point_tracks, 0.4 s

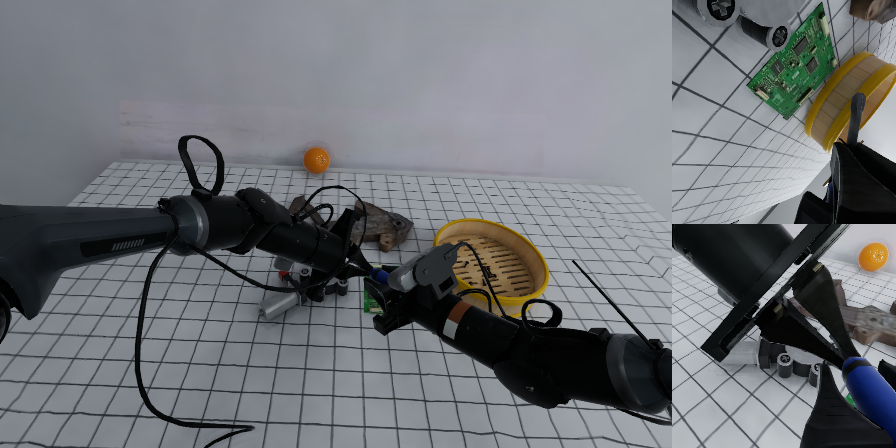R 69 86 482, -60 -25 76, 78 -39 48, 32. L 43 71 505, 68 35 64, 43 -90 4, 6. Camera 512, 4 -73 -68
0: (446.3, 314.3, 0.390)
1: (367.7, 286.6, 0.469)
2: (391.3, 270.7, 0.494)
10: (308.5, 244.5, 0.428)
11: (365.5, 259.7, 0.506)
12: (359.0, 273.8, 0.505)

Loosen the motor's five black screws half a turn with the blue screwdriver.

0: (445.9, 313.0, 0.390)
1: (368.5, 284.2, 0.470)
2: (389.9, 269.9, 0.493)
10: (308.5, 244.5, 0.428)
11: (364.8, 261.2, 0.506)
12: (359.7, 272.3, 0.505)
